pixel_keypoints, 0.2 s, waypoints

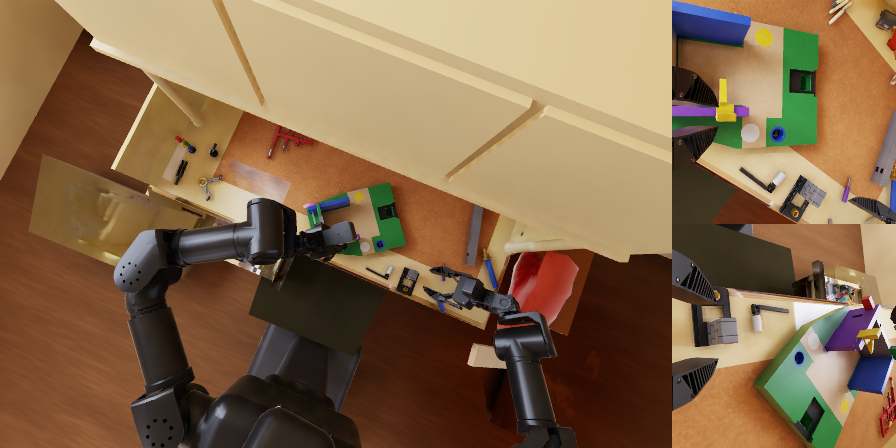R 291 174 1028, -69 -18 70, 43 -88 20, 50. L 15 48 968, 48 0 88, 23 97 -12, 18. Camera 1126, 0 -12 -99

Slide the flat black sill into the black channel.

R629603506590597510596570506 L484527500507536500504513501
